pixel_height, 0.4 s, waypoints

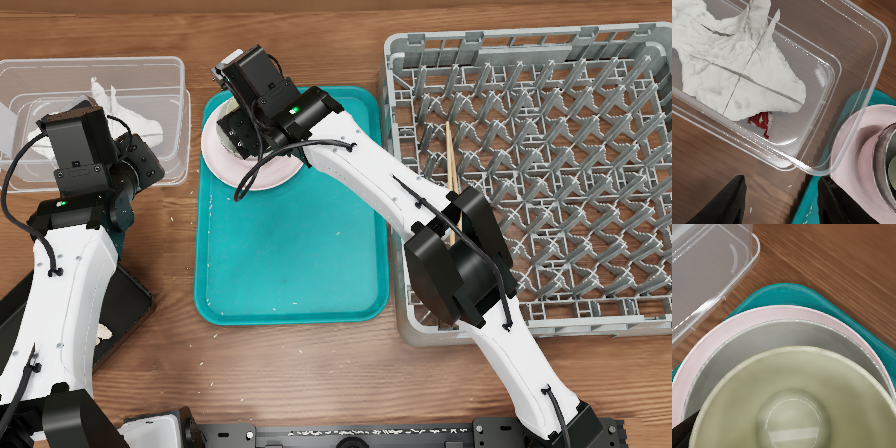R -136 805 456, -39 79 47, 76 -2 65, 74. L -300 736 353, -20 75 64, 86 -18 48, 34. Camera 914, -1 95 33, 100 1 0

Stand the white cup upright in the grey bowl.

R249119105502498504459 L125158178500500500501
